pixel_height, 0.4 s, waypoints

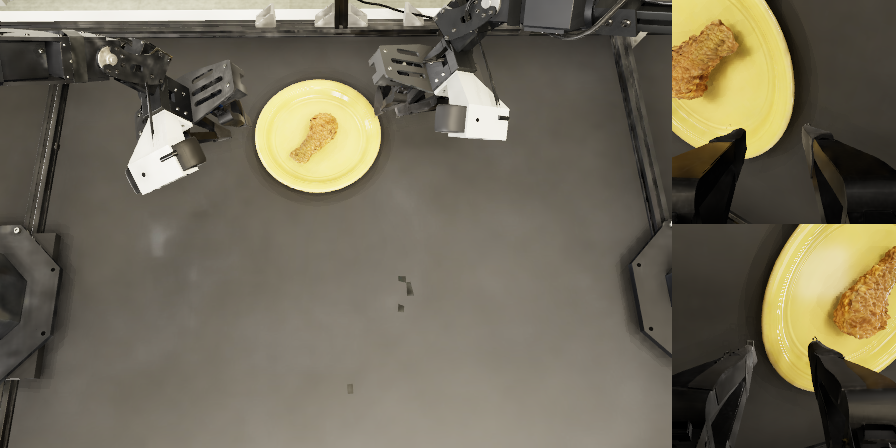R 70 619 366, -45 89 -8, -87 -46 -17, 30. L -135 611 335, 48 87 9, -86 48 -17, 31. Camera 684, -1 95 32, 100 1 0

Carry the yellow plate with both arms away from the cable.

R377122019500500501498 L256144020500501500499
